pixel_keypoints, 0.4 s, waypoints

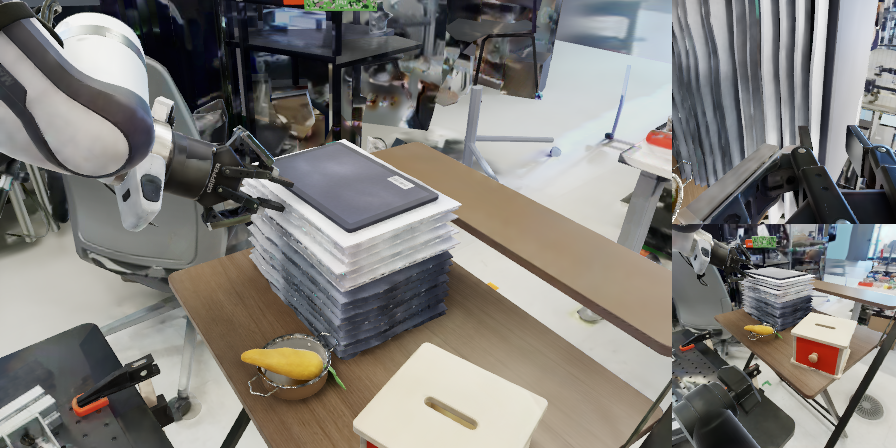R -78 -42 766, 79 21 58, 39 -90 -21, 32. Camera 572, 0 -86 -51

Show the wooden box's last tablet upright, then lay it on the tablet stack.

R364419502438476502451430503
